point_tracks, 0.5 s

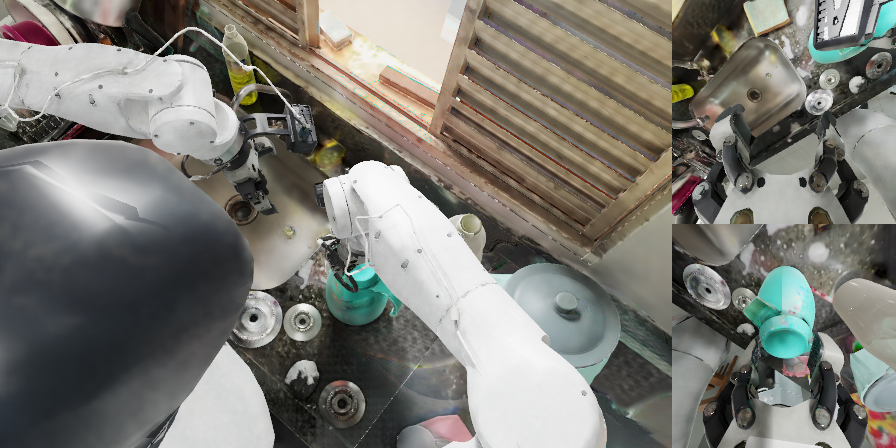R 41 70 888, 0 39 92, 96 -26 11, 67. L -114 -65 862, 30 32 90, 21 90 -39, 90. Camera 1179, 0 -40 -92
0: (364.1, 239.6, 0.777)
1: (335.4, 272.6, 0.883)
2: (385.2, 258.9, 0.893)
10: (230.2, 151.1, 0.754)
11: (271.2, 213.9, 0.841)
12: (260.8, 155.1, 0.883)

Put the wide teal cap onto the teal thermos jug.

0: (364.0, 239.9, 0.779)
1: (345.8, 270.2, 0.886)
2: (375.8, 261.8, 0.892)
10: (230.4, 151.0, 0.754)
11: (271.3, 214.0, 0.841)
12: (260.7, 154.9, 0.883)
